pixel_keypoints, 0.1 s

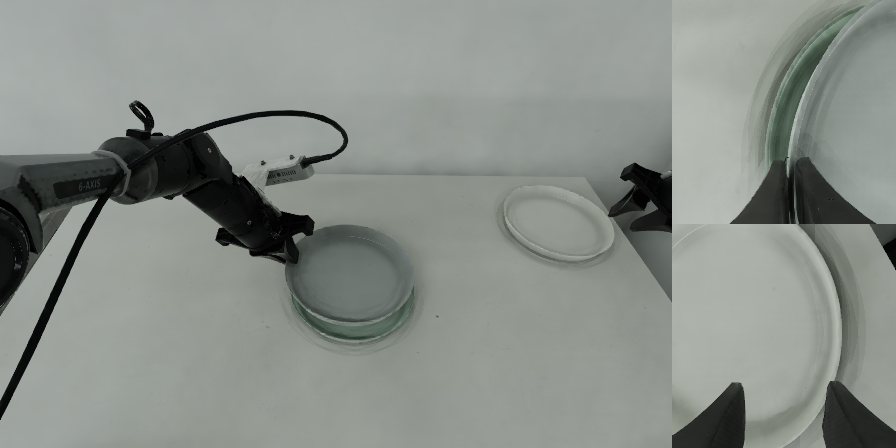R 451 -11 644, -18 33 93, 80 59 -5, 32. L -68 44 609, 42 50 76, 90 -11 -42, 2. Camera 523, 2 -72 -70

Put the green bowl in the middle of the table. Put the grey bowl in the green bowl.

R868440496782470499813503498 L405481500459544501448545498
